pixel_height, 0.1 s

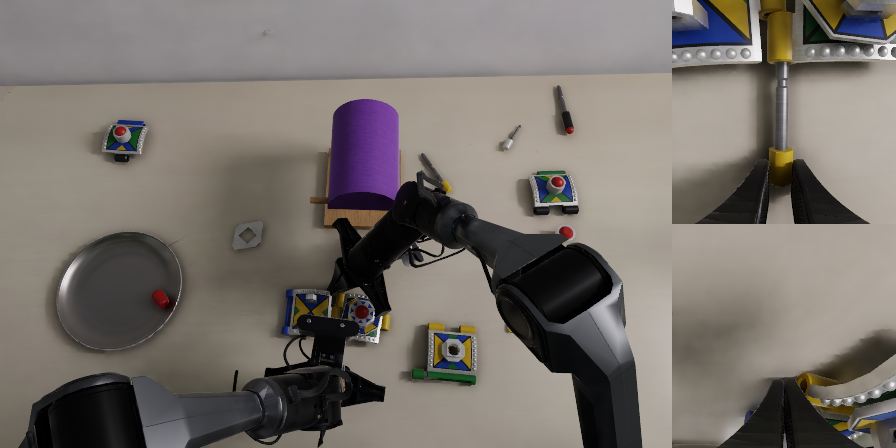R -20 854 289, -53 82 -22, 39 0 -92, 0. L -34 855 147, 3 97 25, 99 2 -16, 12. Camera 872, -2 90 43, 100 3 0

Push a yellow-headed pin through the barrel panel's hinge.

R338289018499499500500 L323381019501504500488
